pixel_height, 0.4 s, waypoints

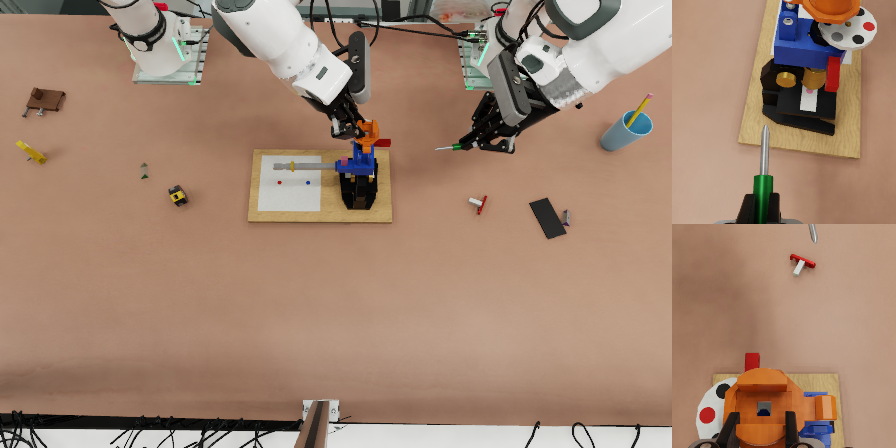R 48 646 431, 51 86 -2, -2 -1 -100, 31. L 270 647 394, -49 87 -5, -12 -1 99, 12. Camera 936, 0 95 32, 100 0 0

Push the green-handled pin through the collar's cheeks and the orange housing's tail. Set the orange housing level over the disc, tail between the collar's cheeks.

R357127286500500500469 L468143289500500500488
